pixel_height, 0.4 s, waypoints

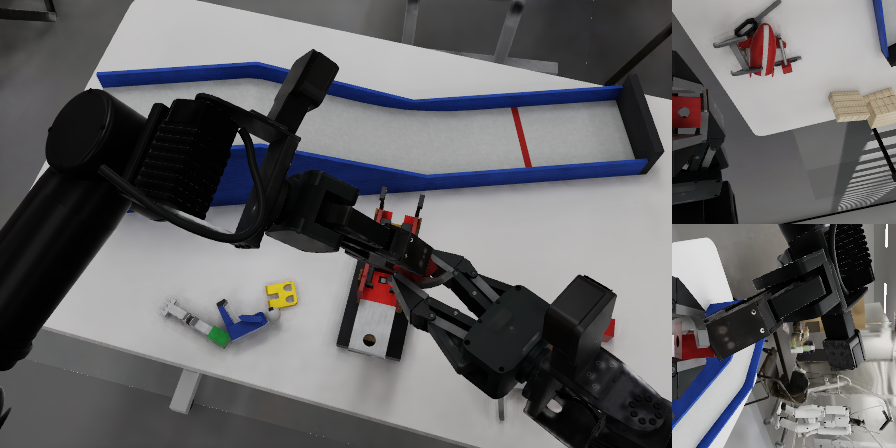R 76 574 231, -70 19 68, 70 5 71, 29. L 61 558 245, 84 51 -18, 42 -83 -36, 32. Camera 853, 0 90 44, 100 0 0

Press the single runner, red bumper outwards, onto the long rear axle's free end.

R420277279500500500471 L397254298500500500504
